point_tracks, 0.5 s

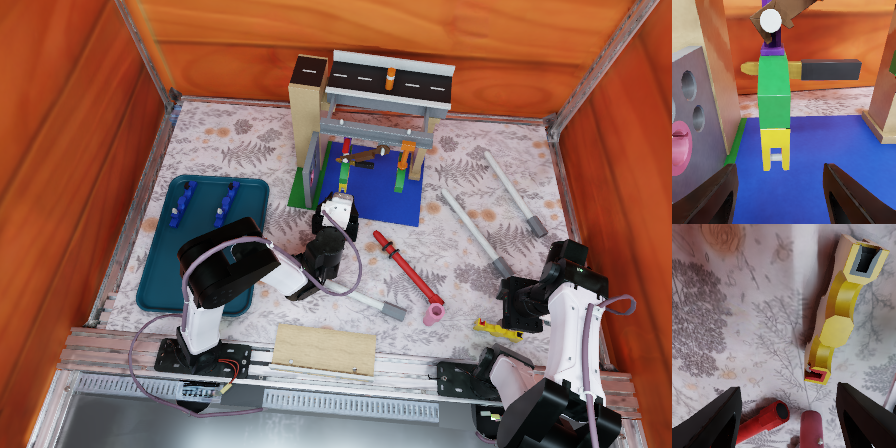R 356 186 876, -17 35 92, -14 92 -37, 53. L 14 -58 949, 20 -82 53, 98 19 -8, 48. Camera 940, 2 -47 -88
0: (536.4, 300.8, 0.766)
1: (501.4, 294.1, 0.890)
2: (502.0, 327.7, 0.863)
10: (331.3, 242.8, 0.885)
11: (356.3, 201.8, 0.946)
12: (327.8, 196.4, 0.951)

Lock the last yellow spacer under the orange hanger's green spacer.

0: (543.2, 312.6, 0.769)
1: (512.1, 309.8, 0.893)
2: (507.9, 342.2, 0.859)
10: (332.2, 245.1, 0.891)
11: (355.0, 204.6, 0.957)
12: (326.3, 199.8, 0.959)
